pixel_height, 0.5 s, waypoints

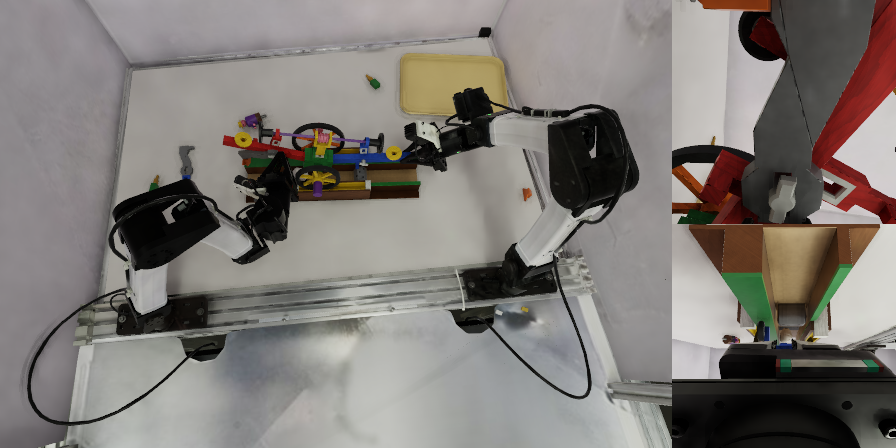R 156 796 476, -85 53 -2, 2 0 -100, 14. L -137 750 449, 3 1 100, -20 -98 1, 19. Camera 885, -1 93 36, 100 2 0

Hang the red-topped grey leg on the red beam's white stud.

R405158089500499500486 L280159140500499474481
